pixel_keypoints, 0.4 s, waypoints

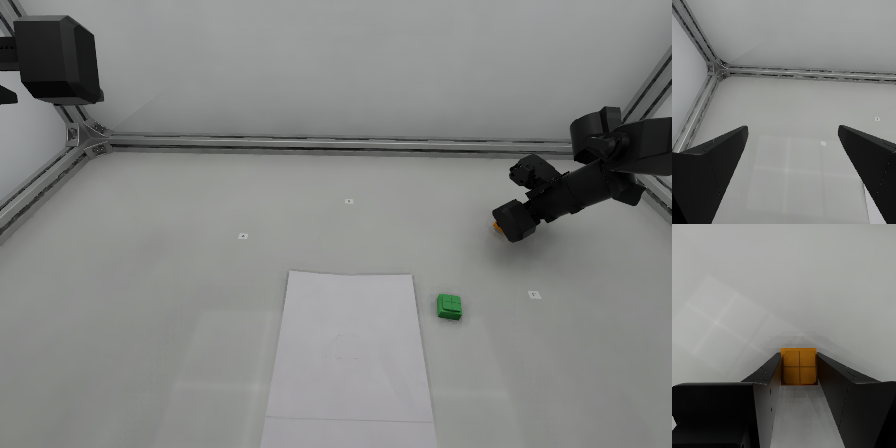R 336 -7 581, -26 32 91, 86 -36 37, 26. L -299 -135 310, -5 -9 99, 100 -4 4, 86. Camera 439, 1 -70 -72

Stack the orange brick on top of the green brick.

R739439416669487436681477429
